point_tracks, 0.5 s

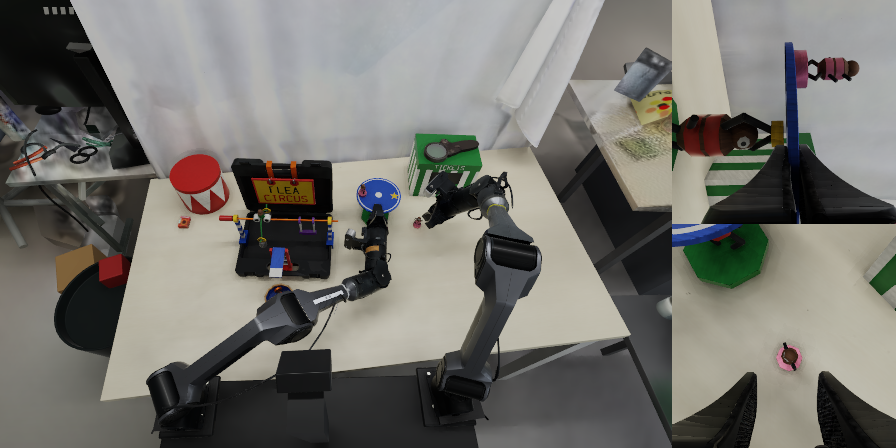R 278 -34 1031, -36 20 91, 68 -61 40, 34. L 119 -42 1021, 10 -83 54, 0 -54 -84, 5. Camera 950, 0 -54 -84
0: (458.8, 202.1, 0.921)
1: (425.6, 218.1, 1.020)
2: (436.3, 207.1, 1.041)
10: (375.5, 245.5, 0.956)
11: (377.5, 207.0, 1.011)
12: (376.7, 212.0, 1.031)

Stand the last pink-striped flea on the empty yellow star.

0: (456.4, 204.9, 0.938)
1: (423.6, 220.0, 1.036)
2: (434.4, 209.0, 1.058)
10: (375.5, 245.5, 0.956)
11: (377.4, 207.5, 1.013)
12: (376.8, 211.5, 1.029)
